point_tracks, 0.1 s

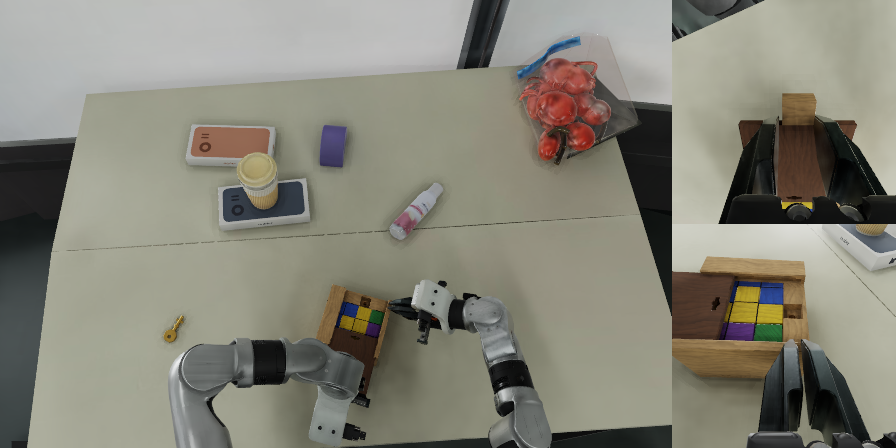R 102 145 1018, -87 -4 49, 26 -89 38, 2. L 5 282 959, 1 43 90, -96 -24 13, 22. Camera 1058, -2 -43 -90
0: (460.9, 314.9, 0.959)
1: (392.8, 312.9, 1.014)
2: (395.6, 300.9, 1.022)
10: (338.7, 381.4, 0.850)
11: (327.3, 391.1, 0.961)
12: (351.5, 398.1, 0.956)

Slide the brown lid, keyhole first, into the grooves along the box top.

0: (461.0, 317.6, 0.963)
1: (393.6, 316.0, 1.020)
2: (396.4, 304.6, 1.029)
10: (340.5, 376.2, 0.853)
11: (332.4, 386.8, 0.964)
12: (348.8, 391.6, 0.961)
